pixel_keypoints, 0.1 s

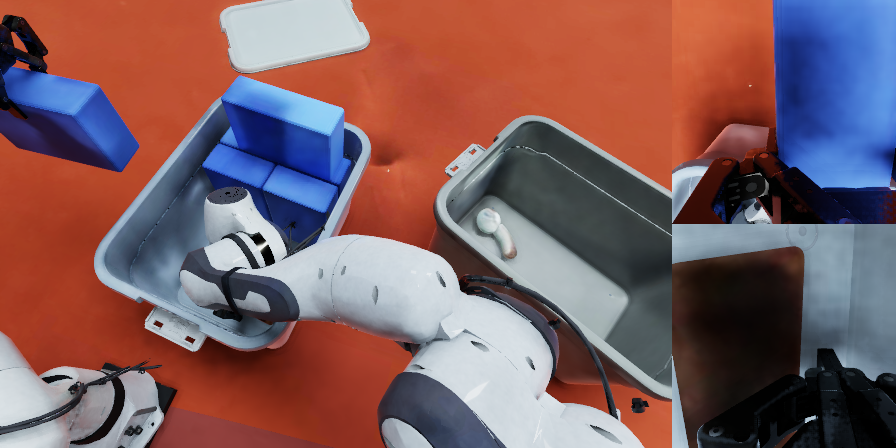R -229 213 827, -12 77 62, -37 54 -75, 0. L -495 -207 587, 0 45 89, 26 -86 44, 71. Camera 855, 0 -46 -89

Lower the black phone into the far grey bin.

R399584503403632500400638507 L140211500211297486192330515
